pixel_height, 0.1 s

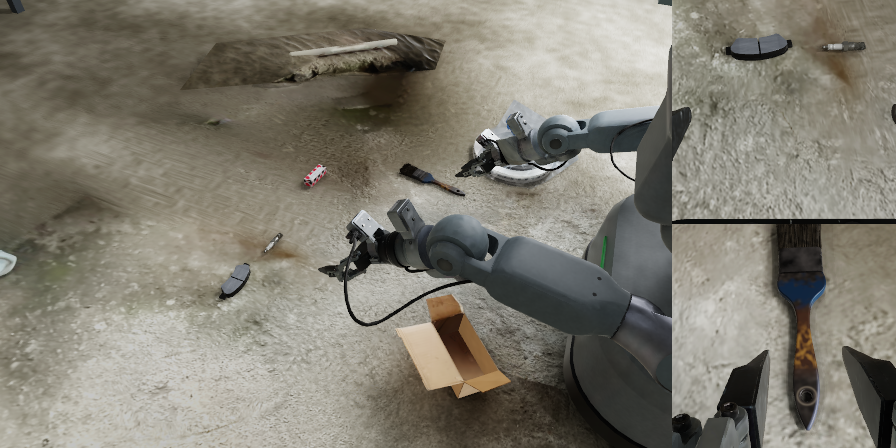R 356 908 1087, -59 71 40, 56 0 83, 41. L -8 765 657, -69 58 44, 54 0 84, 101. Camera 993, 0 72 70, 100 0 0

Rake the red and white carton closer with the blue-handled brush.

R461174073500503499493
